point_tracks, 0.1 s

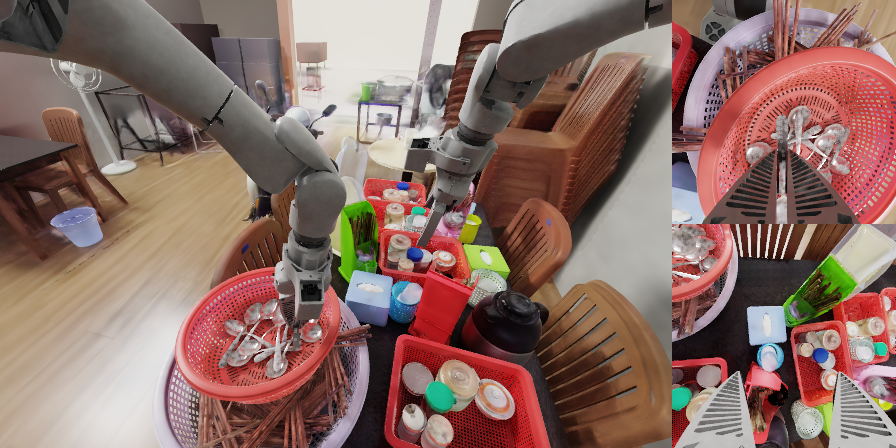R 215 -5 645, -6 60 80, 34 -74 58, 119. L -85 209 580, -18 78 59, -97 -4 -24, 10. Base. Camera 746, 1 -81 -58
0: (445.4, 186.1, 0.549)
1: (421.6, 244.9, 0.604)
2: (430.4, 201.7, 0.685)
10: (302.2, 285.3, 0.509)
11: (289.1, 322.0, 0.576)
12: (303.0, 321.4, 0.583)
base: (0.000, 0.000, 0.000)

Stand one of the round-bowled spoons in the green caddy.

0: (445.4, 186.0, 0.549)
1: (421.6, 244.8, 0.604)
2: (430.4, 201.7, 0.685)
10: (302.0, 281.0, 0.501)
11: (291.1, 318.6, 0.570)
12: (300.6, 318.2, 0.575)
